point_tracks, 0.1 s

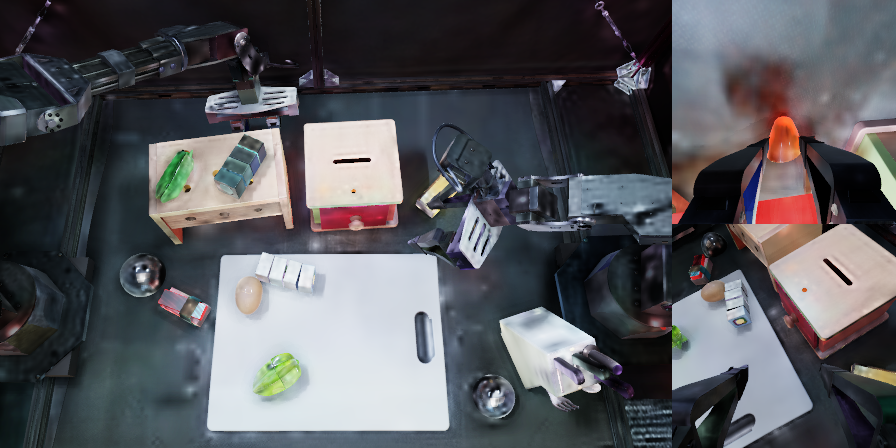R 124 -1 729, -65 9 75, 45 -75 49, 63. L -127 -130 925, 13 63 76, 99 -10 -8, 24. Camera 833, -1 -38 -93
0: (501.0, 213.9, 0.639)
1: (413.3, 246.1, 0.709)
2: (435.2, 201.7, 0.750)
10: (247.1, 95.2, 0.834)
11: (276.6, 149.5, 0.923)
12: (252.4, 152.2, 0.927)

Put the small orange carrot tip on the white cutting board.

0: (501.0, 214.0, 0.639)
1: (413.3, 246.1, 0.709)
2: (435.1, 201.7, 0.749)
10: (245.6, 88.7, 0.822)
11: (274.4, 143.2, 0.914)
12: (252.5, 145.7, 0.918)
